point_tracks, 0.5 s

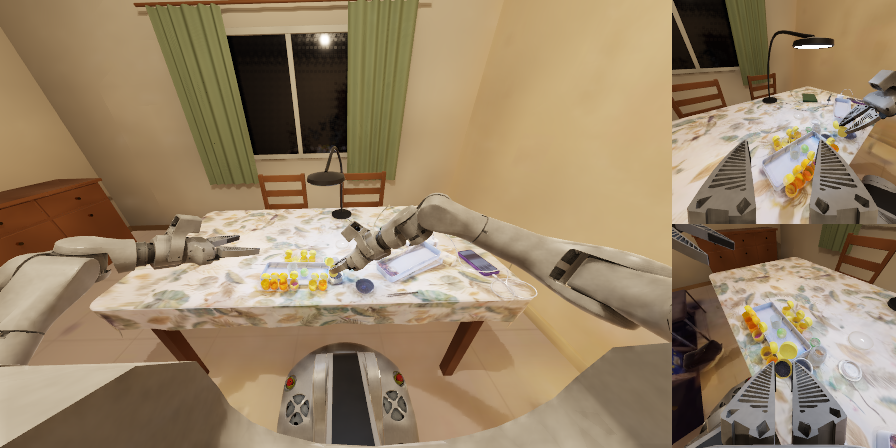R -1 161 692, -55 48 68, 54 -42 73, 29. L -310 70 649, 57 0 82, 79 29 -55, 119. Base. Camera 594, -2 -87 -49
0: (356.0, 256.0, 0.610)
1: (331.9, 271.7, 0.674)
2: (339.1, 263.9, 0.710)
10: (206.9, 247.7, 0.551)
11: (257.5, 251.7, 0.612)
12: (236.4, 237.6, 0.687)
base: (0.000, 0.000, 0.000)

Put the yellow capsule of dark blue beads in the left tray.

0: (345.1, 246.2, 0.661)
1: (322.8, 264.9, 0.710)
2: (327.2, 257.6, 0.747)
10: (206.9, 247.7, 0.551)
11: (257.5, 251.7, 0.612)
12: (236.3, 237.6, 0.687)
